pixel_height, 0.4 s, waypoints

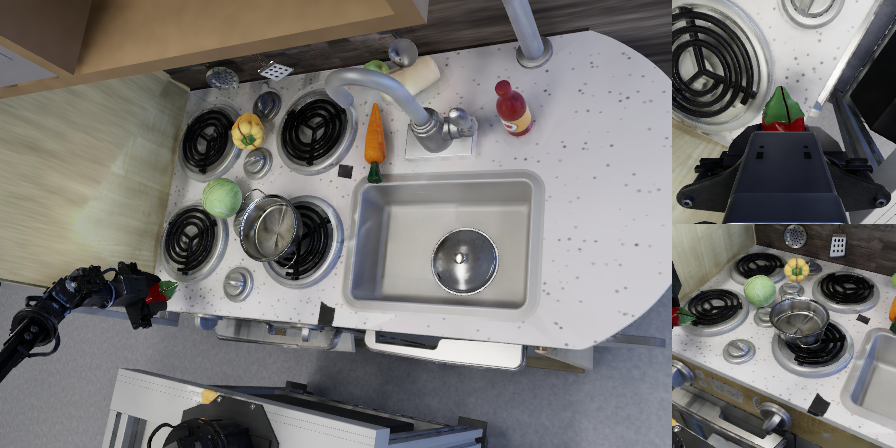R -650 634 143, -3 99 14, 30 14 -94, 30. Camera 765, -45 85 28, 88 47 0

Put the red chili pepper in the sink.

R235274148497482501489
